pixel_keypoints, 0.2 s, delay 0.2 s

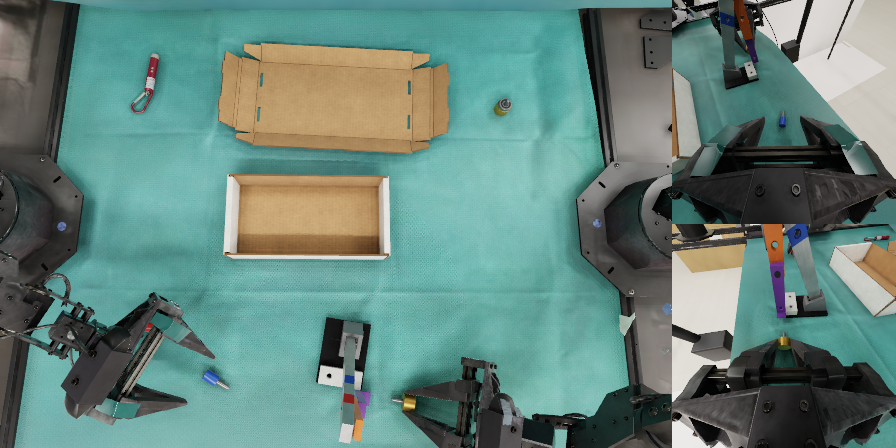R 105 249 632, -86 -5 51, 18 -96 22, 22. L -190 199 596, 72 52 46, -50 85 -19, 61. Camera 684, 2 -20 -98

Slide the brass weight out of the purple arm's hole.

R665802500571814493580722507 L279674531350758533374696526
